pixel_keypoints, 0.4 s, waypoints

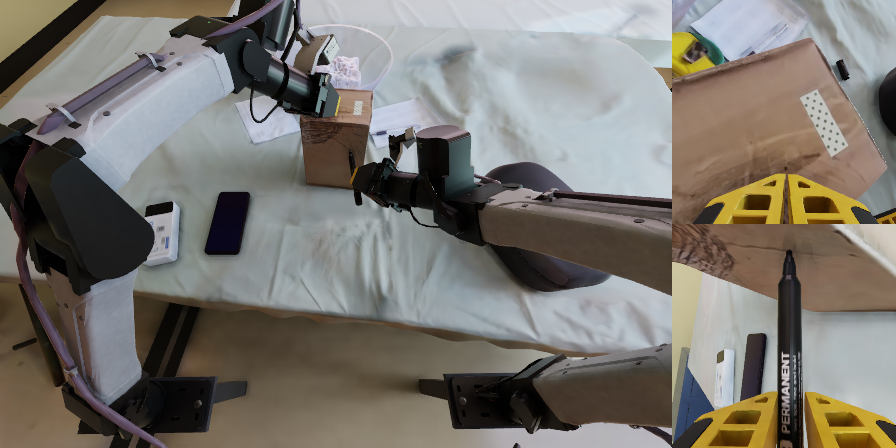R 44 -85 533, -71 -22 67, 61 30 74, 11. L -7 -228 523, 65 -1 76, 72 33 -61, 0. Camera 566, 0 -48 -87

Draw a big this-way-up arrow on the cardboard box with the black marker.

R583465526527449535532455518 L451310551498346548491345547
